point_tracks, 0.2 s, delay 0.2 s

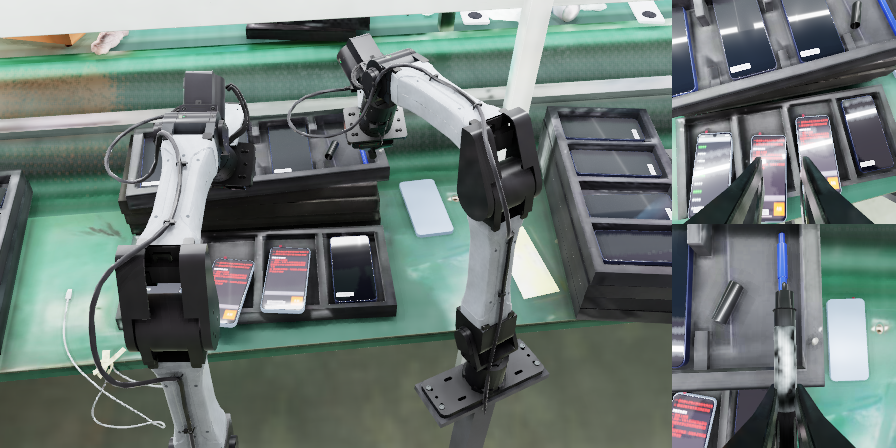R 62 -145 1268, -5 31 95, 99 -11 9, 13. L -166 -78 1120, 8 14 99, 99 6 -9, 27. Camera 991, 0 -72 -69
0: (377.2, 113.5, 1.154)
1: (361.1, 144.8, 1.266)
2: (378.8, 143.0, 1.270)
10: (212.9, 157.7, 1.002)
11: (246.5, 176.1, 1.118)
12: (217.7, 174.5, 1.122)

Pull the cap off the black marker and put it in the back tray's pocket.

0: (357.1, 110.0, 1.211)
1: (343.7, 138.4, 1.325)
2: (356.9, 137.0, 1.327)
10: (198.1, 158.3, 0.974)
11: (233.0, 175.2, 1.091)
12: (203.1, 173.7, 1.094)
